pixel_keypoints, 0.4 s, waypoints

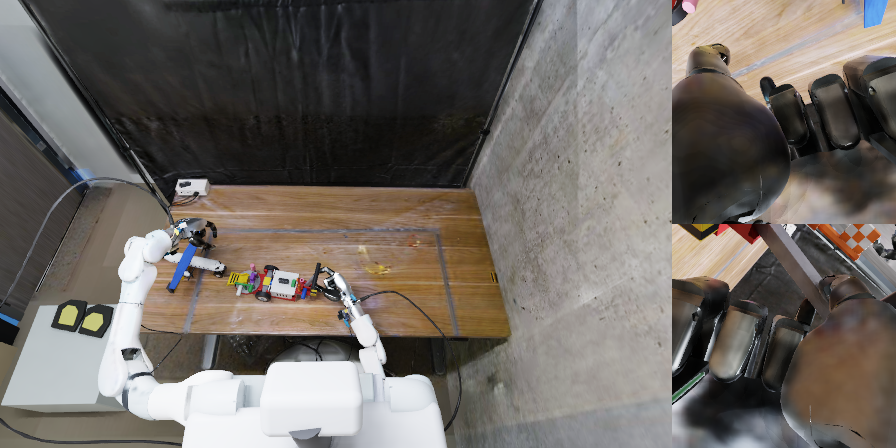R -84 205 1322, -97 -15 19, -23 78 -58, 11, tips -24 -151 235, -24 -171 237, -7 -144 142, 13 -146 138, 32 -150 128. L -446 64 1293, 31 56 77, -15 -77 62, 38, tips -34 145 233, -35 192 233, -12 152 144, 5 158 133, 24 162 123. Camera 1373, 2 -55 -83

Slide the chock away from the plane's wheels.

R509589500479578498478585503t500501500i500501500r500500500l500500500 L358499500379515503378538497t500500500i500499500m500500500
